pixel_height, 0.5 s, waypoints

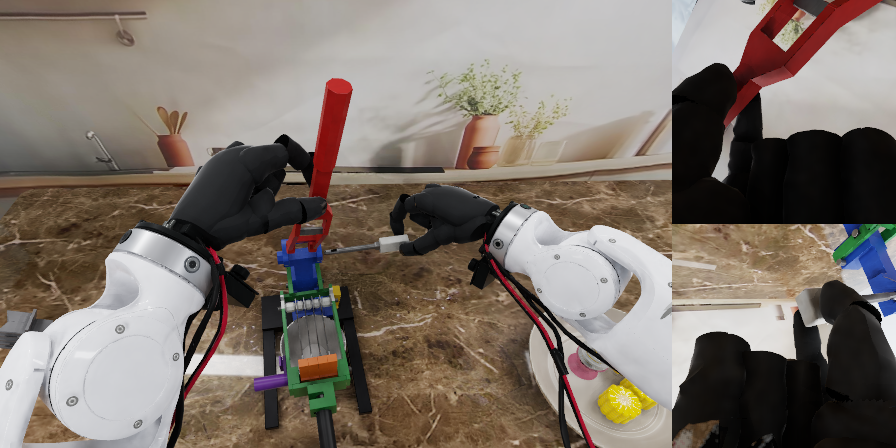R 93 433 377, -86 49 -12, 15 1 -99, 12, tips 12 -137 195, 18 -152 183, -25 -133 94, -8 -135 88, 8 -125 80. L -16 266 300, 97 13 21, -19 -14 97, 10, tips 1 140 194, 6 152 184, -23 131 94, -13 128 84, 4 124 76. Camera 625, 0 73 69, 100 0 0

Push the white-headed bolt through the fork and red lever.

R393240193500500500488t500500500i500500500l500500500 L320190359500500500490t500500500i500500500
